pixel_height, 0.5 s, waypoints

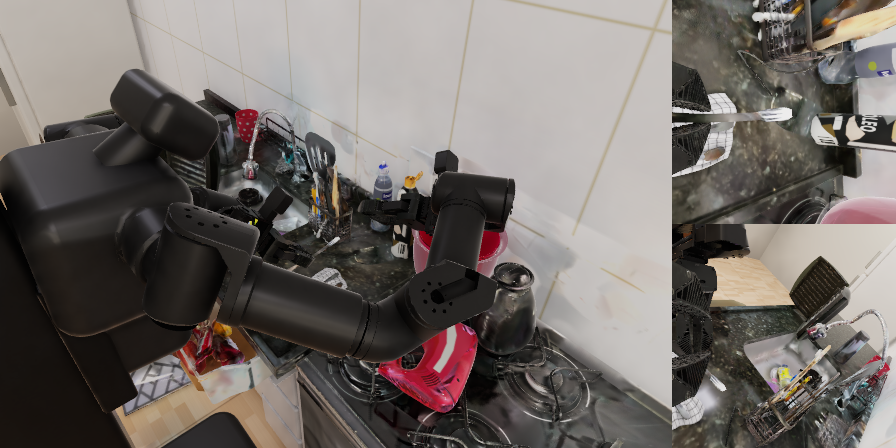R 62 624 843, -72 42 56, 66 67 34, 31. L -71 794 878, 61 69 39, 55 -1 -84, 10. Camera 890, 0 61 79, 100 1 0

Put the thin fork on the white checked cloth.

R365213265500500500501 L307267072491497515490
